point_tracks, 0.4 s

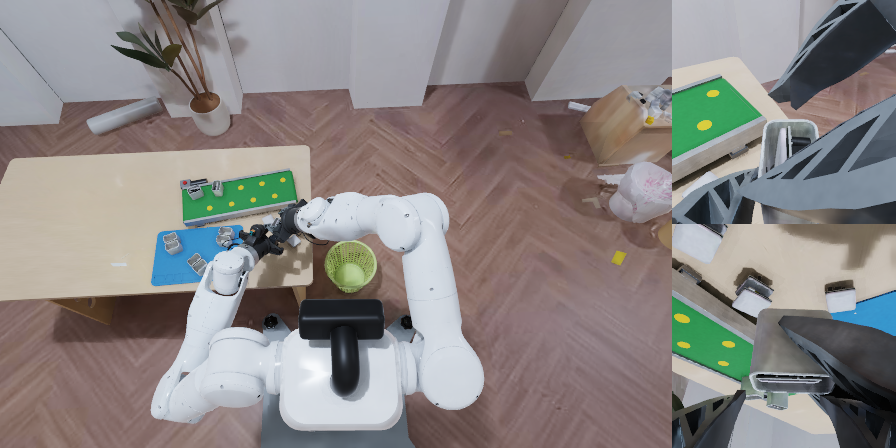R -188 -9 1171, -61 2 79, -45 82 -37, 49. L -193 17 1202, 39 -46 80, 90 38 -22, 30. Camera 1227, -1 -46 -89
0: (296.1, 220.0, 1.077)
1: (281.4, 212.4, 1.184)
2: (270.4, 230.2, 1.159)
10: (255.2, 248.7, 1.106)
11: (282.7, 232.4, 1.197)
12: (269.4, 226.5, 1.207)

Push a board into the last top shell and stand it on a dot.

0: (302.3, 219.7, 1.053)
1: (288.7, 212.4, 1.164)
2: (274.2, 227.8, 1.133)
10: (254.8, 247.6, 1.109)
11: (281.0, 230.7, 1.200)
12: (269.4, 225.7, 1.209)
